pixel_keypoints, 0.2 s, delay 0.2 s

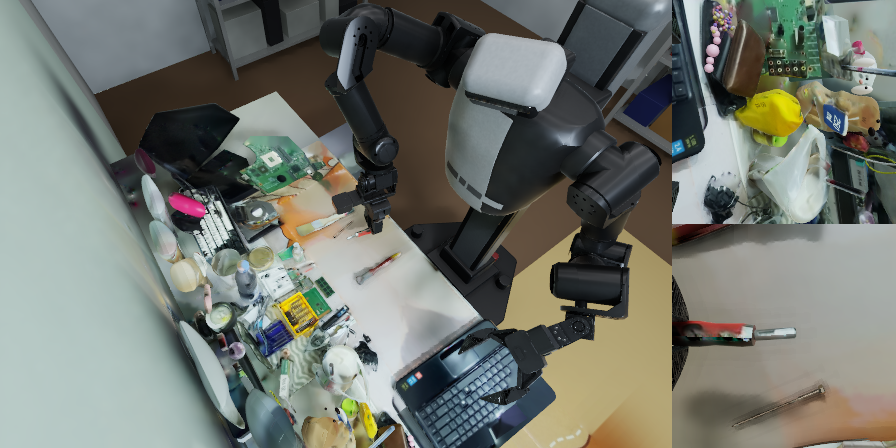R 113 15 1192, 0 53 85, -38 -78 49, 16. L 288 338 837, -77 53 36, -32 -81 50, 92. Camera 1085, 0 -53 -85

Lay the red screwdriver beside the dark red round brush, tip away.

R544477505542512509537505501
